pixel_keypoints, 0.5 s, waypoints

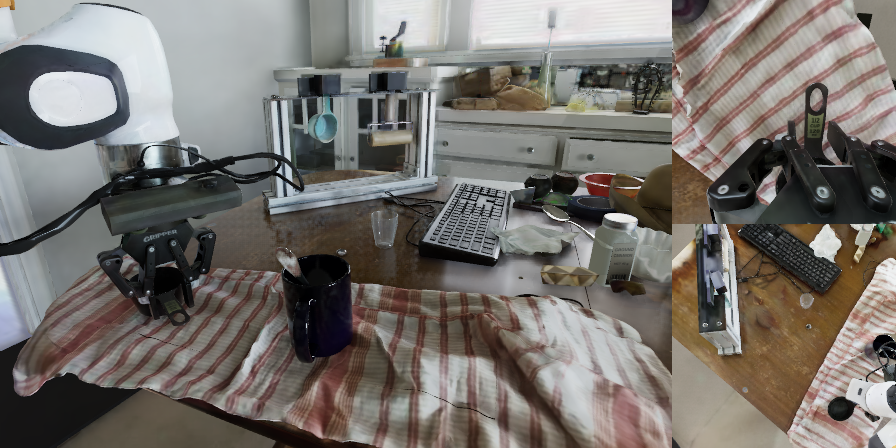R -217 105 543, 3 93 37, -80 24 -54, 37. Camera 337, -3 -93 -37

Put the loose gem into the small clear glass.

R331430496371553495322571499
